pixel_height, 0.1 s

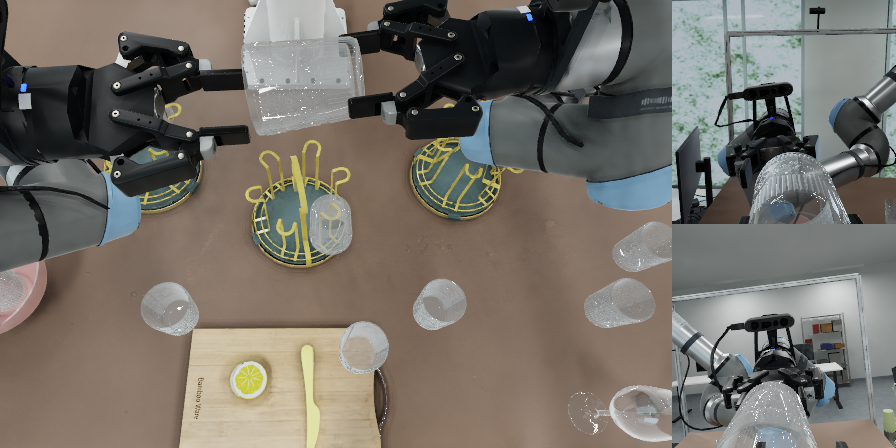R -64 294 236, 99 0 11, 11 12 -99, 51. L 31 291 273, -98 13 -11, -12 0 99, 67. Camera 815, 6 91 41, 100 -7 0

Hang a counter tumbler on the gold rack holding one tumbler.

R234102529526503502515 L365067534501487470459
